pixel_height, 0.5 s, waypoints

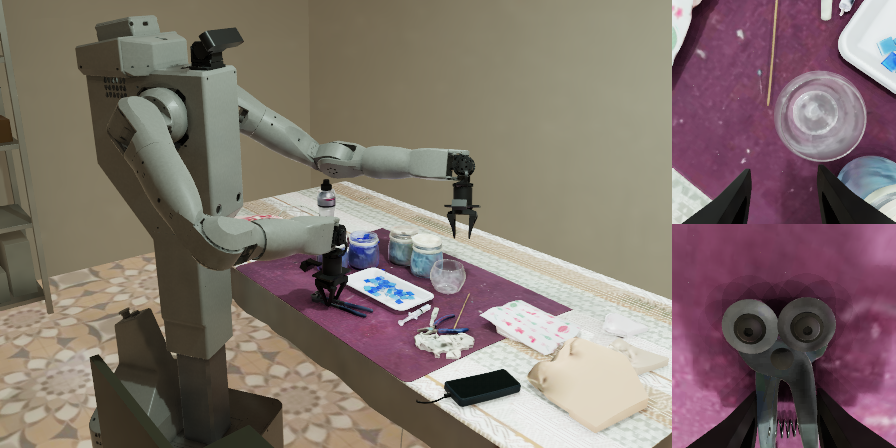R -14 862 1710, -3 100 -1, 59 2 80, 35. L 380 701 1823, -3 93 -35, -96 8 27, 40. Camera 876, 0 34 94, 100 0 0

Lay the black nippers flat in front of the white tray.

R332299016500499499525 L462235175500500500501
